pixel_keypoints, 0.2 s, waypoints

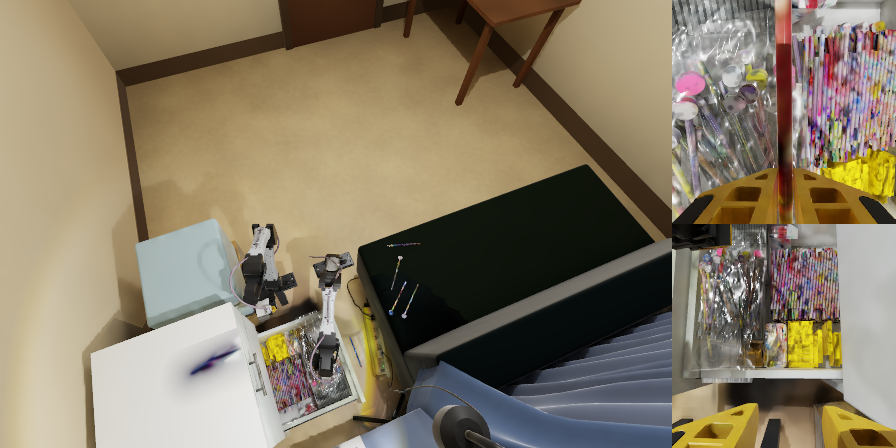R -284 365 1413, 18 84 52, -94 30 -16, 32. L -77 645 1529, -24 70 67, -91 8 -41, 6. Camera 1914, 0 -46 -89

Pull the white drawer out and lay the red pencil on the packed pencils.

R421594480435624477425630479 L481698509474714511477713507
